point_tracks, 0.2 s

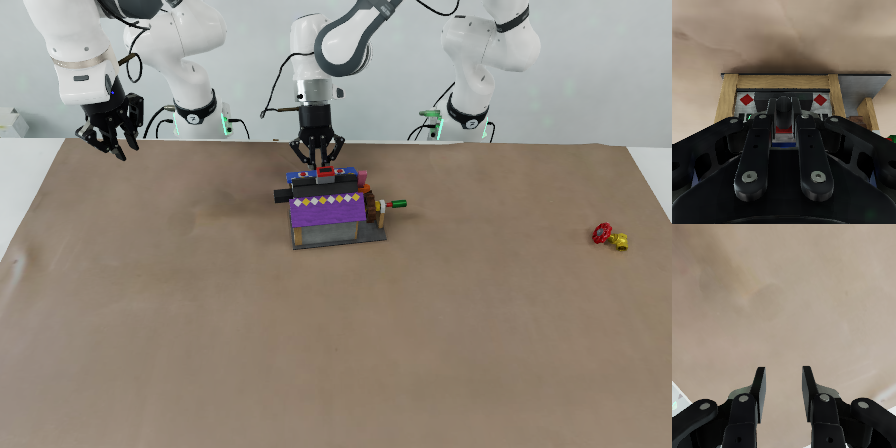R -408 -145 847, -4 60 80, -50 68 -54, 32. L -40 -121 1054, 7 95 31, 99 -11 12, 17. Camera 853, 3 -60 -80
0: (102.3, 97.7, 0.752)
1: (136.2, 141.5, 0.861)
2: (116.0, 157.1, 0.834)
10: (315.6, 123.3, 1.017)
11: (327.1, 173.2, 1.056)
12: (312.0, 174.7, 1.052)

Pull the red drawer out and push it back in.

0: (102.3, 97.7, 0.752)
1: (136.1, 141.6, 0.861)
2: (116.2, 157.0, 0.834)
10: (315.7, 123.4, 1.016)
11: (330.5, 173.0, 1.057)
12: (309.0, 175.1, 1.050)
